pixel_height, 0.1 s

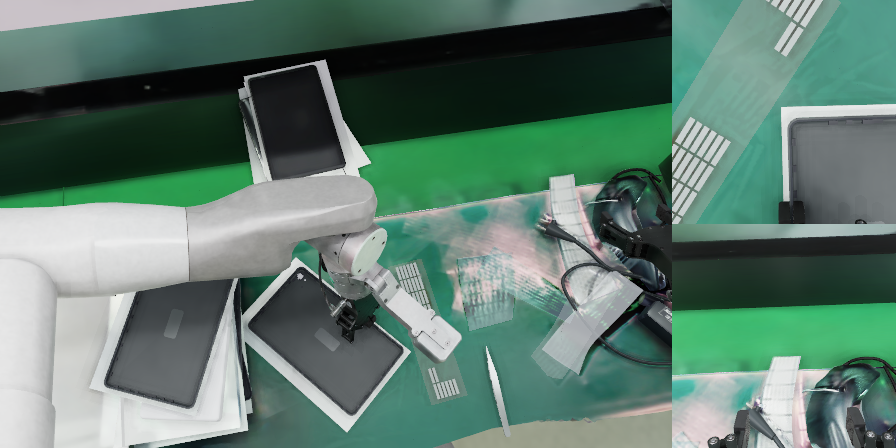R 393 699 297, -12 57 81, 99 0 15, 70. L 46 839 198, 16 98 -14, -64 0 -77, 2. Camera 852, 0 92 38, 100 0 0

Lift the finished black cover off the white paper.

L369317018500500500498
